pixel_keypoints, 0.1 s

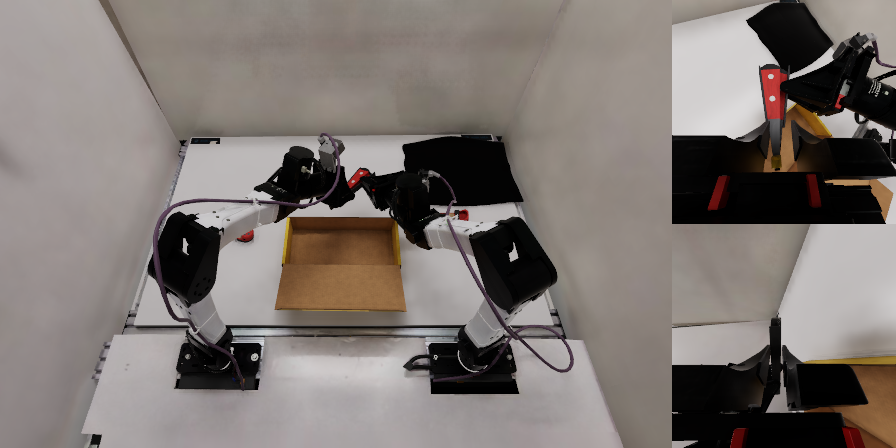R 85 -114 987, -34 -59 73, 24 69 68, 15. L 24 -88 970, 71 -24 66, 70 36 -62, 33. Camera 946, -2 -54 -84

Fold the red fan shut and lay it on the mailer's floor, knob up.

R551474500531432505532441495 L475464500515454503503447497
